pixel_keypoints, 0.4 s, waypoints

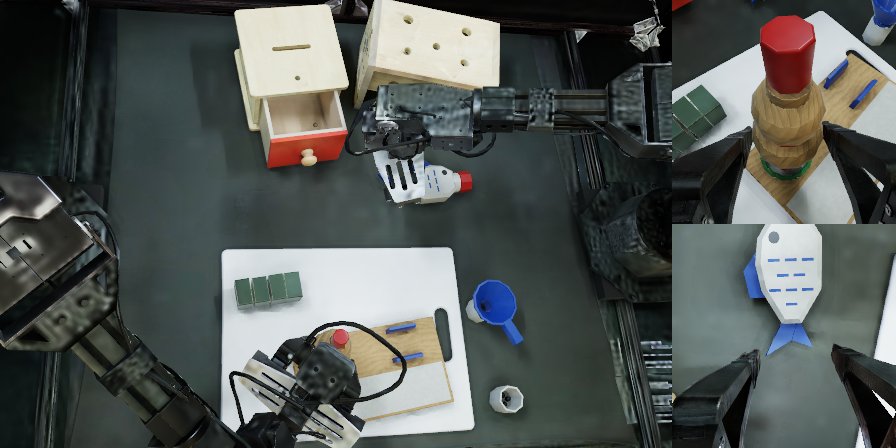R 93 -71 899, 16 29 94, 18 93 -32, 56. L -10 167 760, 38 -43 82, 83 55 -10, 52. Camera 863, 17 -32 -93

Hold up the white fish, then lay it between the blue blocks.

R555382500556400499566463501 L450797525510716521473677518
